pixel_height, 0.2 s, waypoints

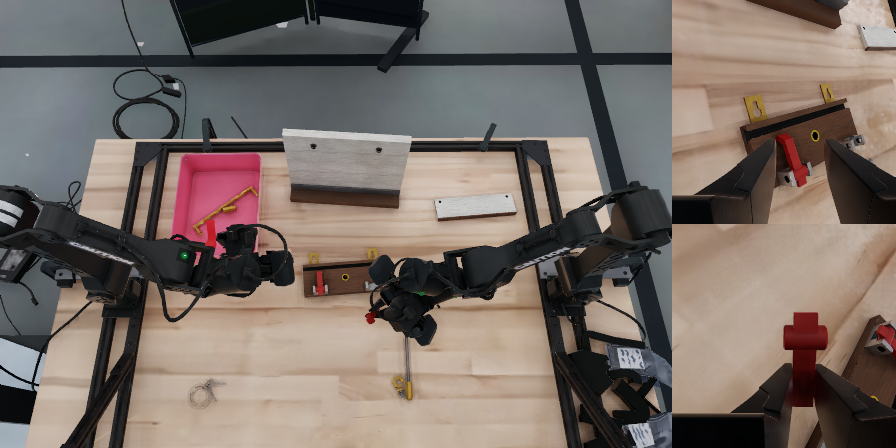R 75 978 257, -68 72 -10, -58 -45 68, 11. L -108 923 340, 64 64 43, 76 -61 -22, 25. Camera 1041, -1 91 41, 100 1 0

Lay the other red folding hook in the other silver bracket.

R376308064504496496489 L279257118491488501499
